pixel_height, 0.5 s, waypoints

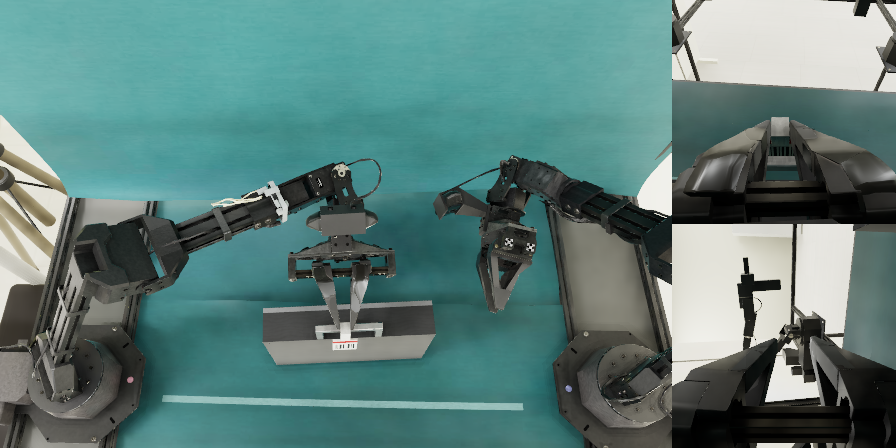R 222 789 241, -25 17 -95, -2 98 18, 24. L -3 756 201, 4 28 -96, -100 -3 -5, 13. Camera 1031, -2 91 42, 100 2 0

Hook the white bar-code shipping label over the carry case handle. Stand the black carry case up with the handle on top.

R509301239499500498501 L349323274500500497487
